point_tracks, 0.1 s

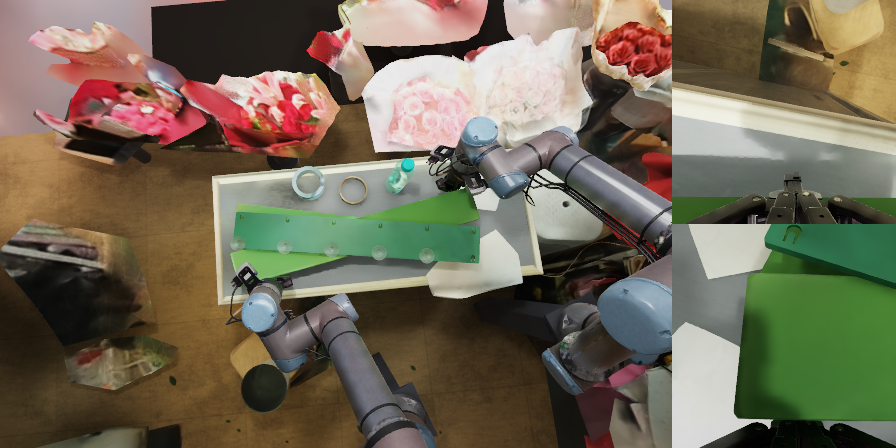R 356 -103 1163, 7 36 93, -96 28 -4, 0. L -188 168 1124, -7 -9 99, -96 27 -4, 0. Camera 1176, 0 -15 -99
0: (461.4, 171.3, 1.051)
1: (455.1, 189.6, 1.163)
2: (448.9, 191.4, 1.162)
10: (268.3, 291.6, 1.005)
11: (269.5, 281.6, 1.124)
12: (276.0, 279.7, 1.125)

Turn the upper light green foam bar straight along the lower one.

0: (469.0, 182.2, 1.051)
1: (461.7, 203.0, 1.159)
2: (455.2, 203.9, 1.159)
10: (261.8, 275.1, 1.013)
11: (264.8, 266.6, 1.132)
12: (271.5, 265.6, 1.133)
